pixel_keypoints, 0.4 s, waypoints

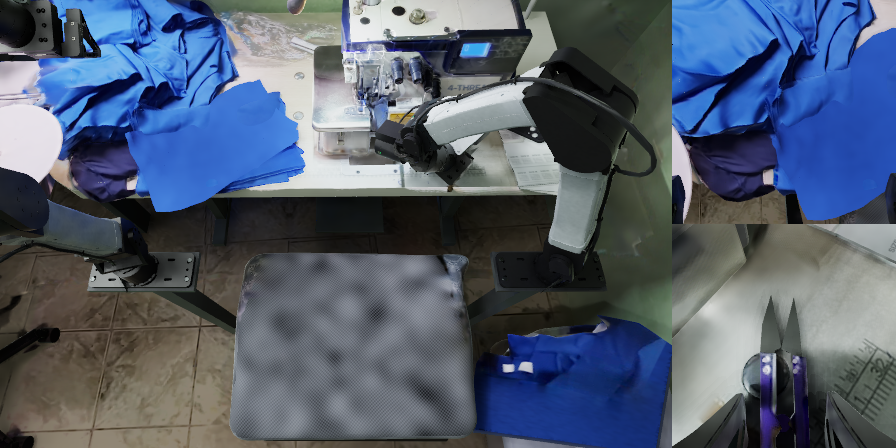R 264 -144 854, 57 -12 81, 63 70 -34, 41. L -431 -272 612, 2 -7 100, 100 -3 -2, 98. Camera 748, -1 -39 -92

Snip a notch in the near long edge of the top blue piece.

R603397489610382492633413492 L160190500
